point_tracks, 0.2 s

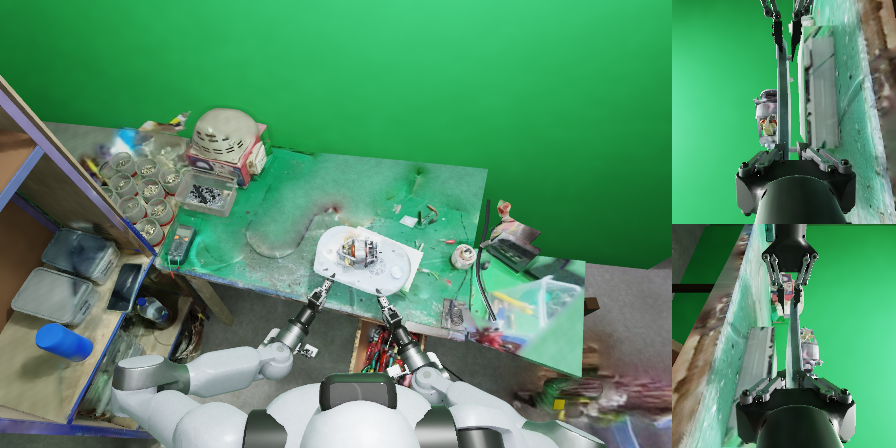R 125 204 1243, -43 -80 42, 0 -46 -89, 14. L -9 162 1264, 54 -74 40, -1 47 88, 19. Camera 1282, 1 -48 -88
0: (397.4, 328.8, 1.193)
1: (377.2, 294.2, 1.258)
2: (378.2, 290.6, 1.228)
10: (310.7, 309.7, 1.216)
11: (333.1, 279.7, 1.281)
12: (333.2, 275.0, 1.247)

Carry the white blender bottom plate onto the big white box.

0: (403.6, 327.8, 1.194)
1: (383.9, 292.2, 1.253)
2: (384.6, 290.1, 1.235)
10: (317.7, 306.4, 1.219)
11: (340.2, 275.3, 1.273)
12: (340.2, 273.0, 1.256)
